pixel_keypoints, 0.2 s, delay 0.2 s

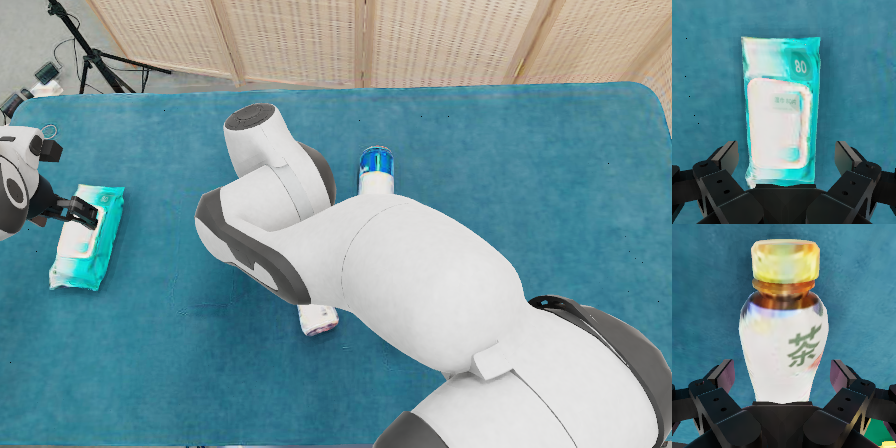R -65 71 869, 14 64 75, 94 -32 9, 85. L -472 -3 846, 2 35 94, 100 6 -5, 85. Camera 884, -3 -35 -94

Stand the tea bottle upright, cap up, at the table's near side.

R452502522449571523483555518 L191456500
